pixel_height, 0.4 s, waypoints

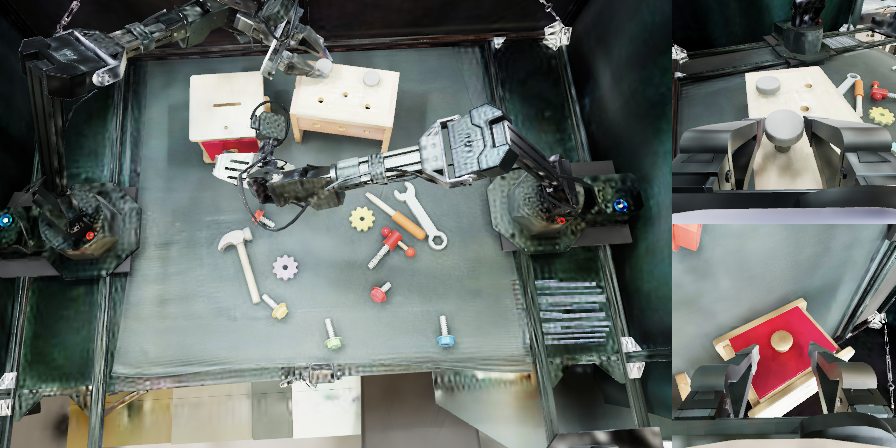R -195 909 404, -47 69 55, -84 -53 -6, 48. L -21 835 580, 89 31 -34, -36 -1 -93, 32. Camera 995, 0 96 29, 100 0 0

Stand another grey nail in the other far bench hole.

R238163086500500501501 L325075134497500500468
